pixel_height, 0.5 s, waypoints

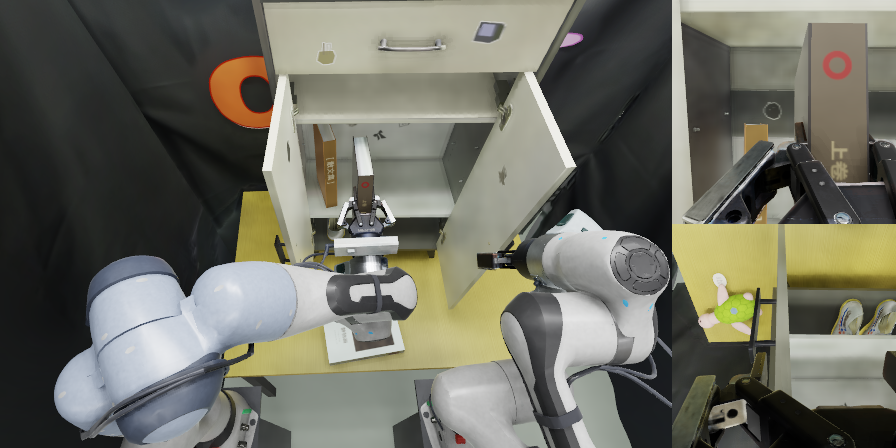R 336 706 347, -4 89 46, -100 -2 -4, 88. L 52 729 543, -3 -22 98, 100 -3 3, 38. Camera 1343, -2 85 53, 100 2 0

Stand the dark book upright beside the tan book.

R504258636500500500499 L361175581503500501462
